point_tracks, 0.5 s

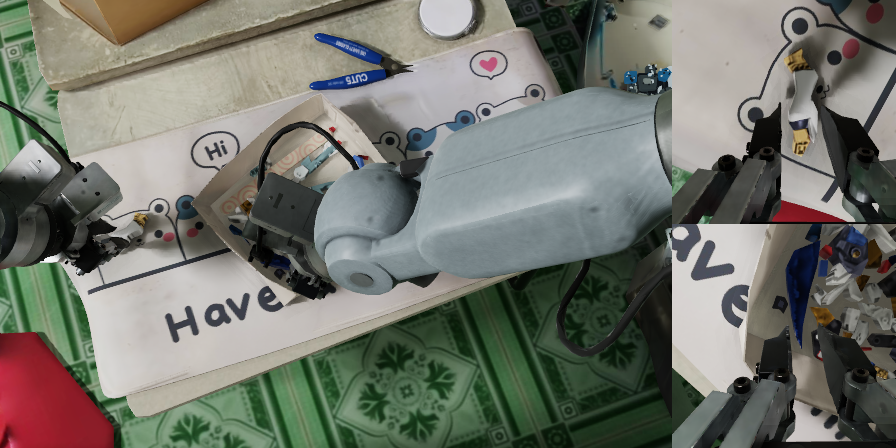R -43 43 969, -25 13 96, 37 -90 22, 18. L -255 15 999, 24 5 97, 69 69 -21, 24. Camera 980, 0 -30 -95
0: (322.8, 251.0, 0.854)
1: (291.2, 277.3, 0.965)
2: (303.9, 246.8, 0.973)
10: (59.6, 232.3, 0.883)
11: (129.1, 250.1, 0.995)
12: (104.7, 223.8, 1.004)

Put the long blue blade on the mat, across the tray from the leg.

0: (322.8, 253.9, 0.869)
1: (292.0, 279.2, 0.980)
2: (304.1, 249.8, 0.988)
